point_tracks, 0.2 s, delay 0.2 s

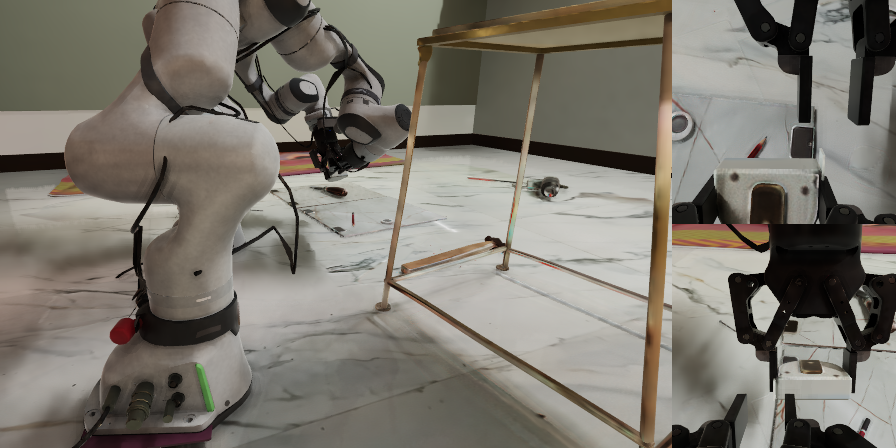R -1 -167 1255, -47 25 85, 84 -17 52, 29. L 2 -157 1326, 27 95 -13, -84 17 -51, 65. Camera 431, 0 -95 -31
0: (355.4, 155.4, 1.153)
1: (329.1, 171.3, 1.242)
2: (342.3, 169.7, 1.268)
10: (326.8, 142.4, 1.342)
11: (325.5, 177.6, 1.304)
12: (347.2, 174.8, 1.348)

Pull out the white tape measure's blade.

0: (354.1, 155.9, 1.161)
1: (328.0, 171.7, 1.250)
2: (341.1, 170.0, 1.275)
10: (326.6, 142.4, 1.341)
11: (330.7, 176.9, 1.314)
12: (342.2, 175.5, 1.337)
